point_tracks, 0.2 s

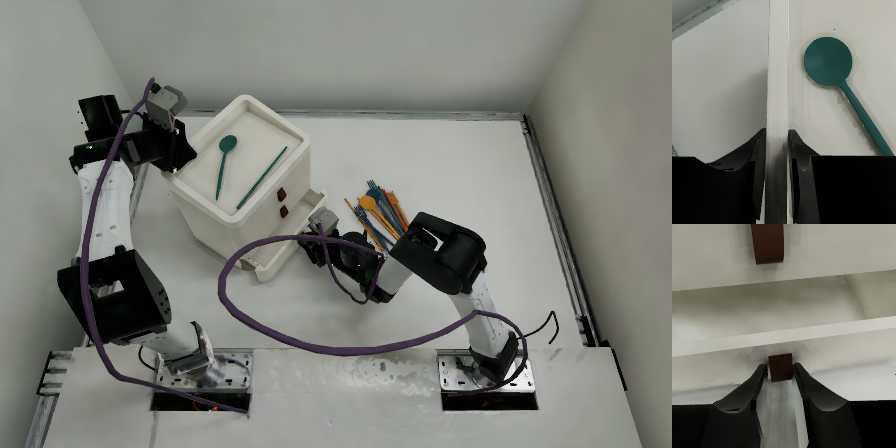R -76 36 1040, -74 -47 48, 66 -65 38, 18. L -312 -157 886, 46 -36 81, 83 49 -25, 16. Camera 964, 2 -50 -87
0: (341.2, 263.4, 0.982)
1: (299.8, 243.6, 1.033)
2: (310.4, 233.5, 1.047)
10: (140.5, 163.9, 0.789)
11: (194.5, 153.5, 0.882)
12: (181.8, 146.0, 0.891)

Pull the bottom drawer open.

0: (358.7, 275.0, 0.972)
1: (318.9, 253.3, 1.031)
2: (324.4, 247.8, 1.039)
10: (141.9, 165.7, 0.790)
11: (193.5, 154.1, 0.884)
12: (186.5, 150.0, 0.890)
